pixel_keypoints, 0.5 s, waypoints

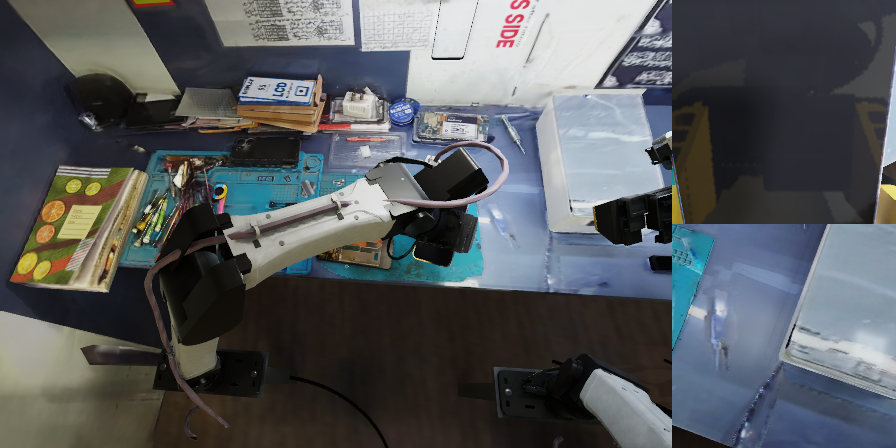R 424 -30 526, -6 -19 98, 96 -27 0, 93. L 185 10 666, 45 17 88, 84 24 -48, 69. Camera 739, -9 -39 -91

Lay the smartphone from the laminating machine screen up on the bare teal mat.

R877488508760484506838455509 L612491567633523580591513551
